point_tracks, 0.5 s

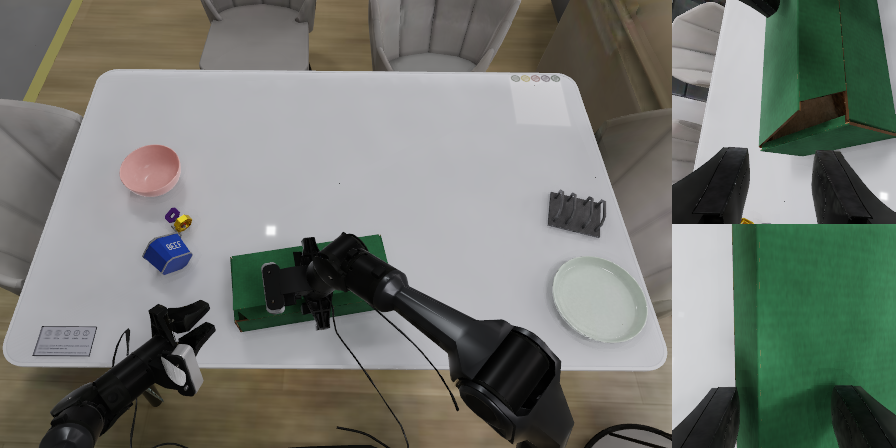R -56 122 843, -30 33 90, -18 -94 29, 44. L -224 161 790, 55 -45 71, 7 87 50, 29. Camera 896, 1 -49 -87
0: (323.3, 276.4, 0.735)
1: (307.9, 309.6, 0.833)
2: (302.3, 274.5, 0.852)
10: (143.6, 366.6, 0.705)
11: (206.1, 330.4, 0.802)
12: (200.0, 308.0, 0.778)

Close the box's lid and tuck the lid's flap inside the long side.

0: (324.9, 283.9, 0.754)
1: (312.9, 327.2, 0.842)
2: (305.7, 283.7, 0.874)
10: (143.7, 366.6, 0.705)
11: (206.2, 330.6, 0.802)
12: (199.9, 307.8, 0.777)
